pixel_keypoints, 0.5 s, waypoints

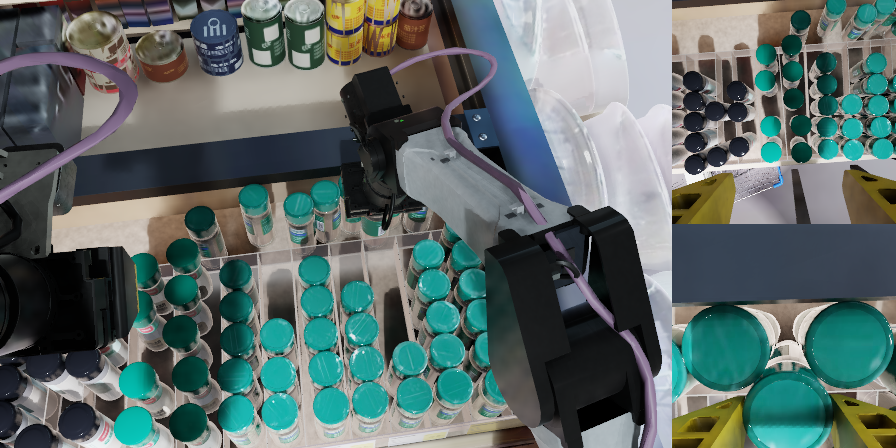R 56 -34 808, -4 17 98, 99 -12 6, 41. L -197 51 439, -4 5 100, 100 -9 4, 56. Camera 801, 0 -51 -86

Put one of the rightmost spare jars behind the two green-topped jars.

R568370399528425410563408416 L200537657310541616223553616
